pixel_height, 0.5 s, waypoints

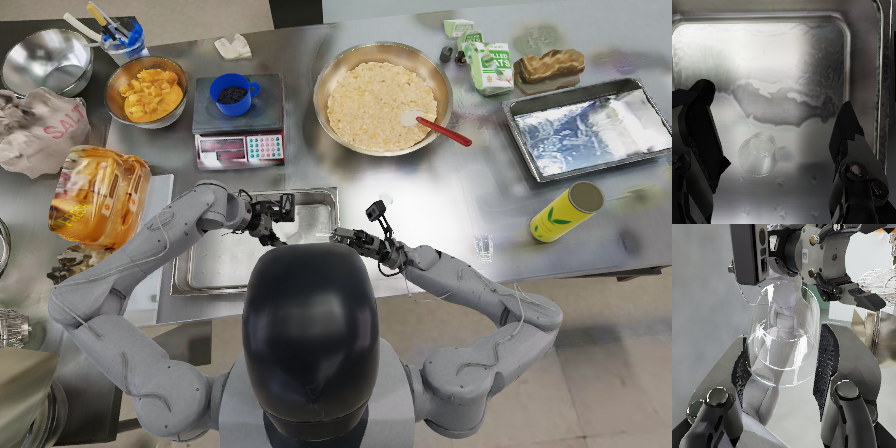R -19 966 349, -91 -33 23, -35 94 -1, 41. L -156 1018 373, 61 79 2, 3 0 -100, 66. Camera 1209, -2 93 36, 100 2 0

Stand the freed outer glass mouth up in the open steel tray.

R335234243500500500459 L310231262502500435505
